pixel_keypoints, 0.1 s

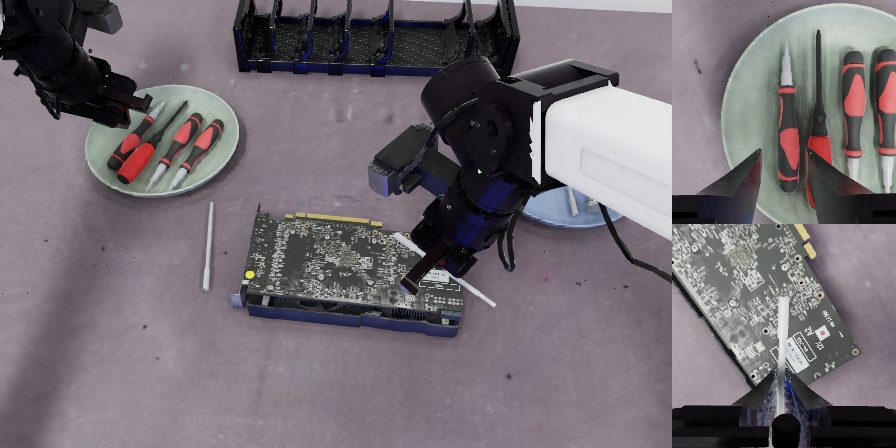R 104 36 635, -16 46 87, 67 -60 44, 5. L -277 -130 784, 13 30 95, 92 31 -22, 30. Camera 621, 0 -59 -81

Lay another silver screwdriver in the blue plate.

R668434528618531528632516523 L227267500298353499261335501
